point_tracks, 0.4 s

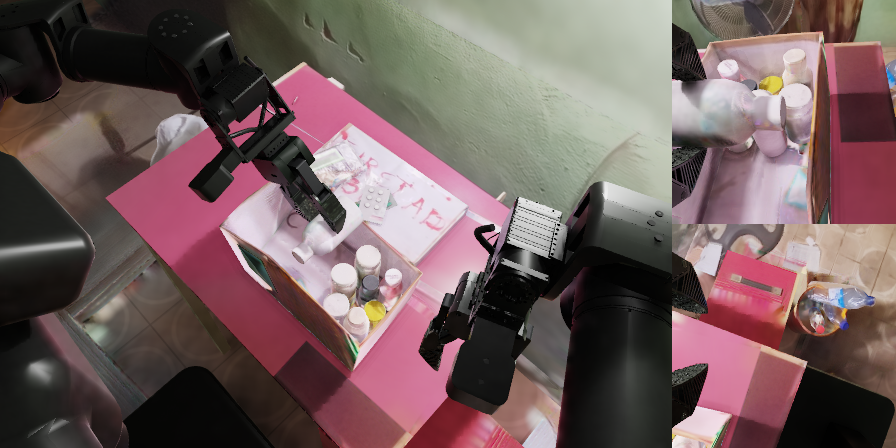R 152 186 653, -6 65 76, -91 -34 22, 44. L -9 4 829, 50 70 51, -58 -18 80, 49. Camera 876, -1 -51 -86
0: (483.3, 323.4, 0.562)
1: (481.9, 382.2, 0.646)
2: (432.4, 361.6, 0.660)
10: (289.7, 170.0, 0.768)
11: (318.6, 222.9, 0.857)
12: (343.3, 230.7, 0.801)

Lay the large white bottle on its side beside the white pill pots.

0: (482.9, 323.4, 0.562)
1: (481.9, 382.2, 0.645)
2: (432.2, 361.6, 0.660)
10: (289.7, 178.4, 0.787)
11: (325.3, 231.9, 0.858)
12: (334.2, 234.9, 0.837)
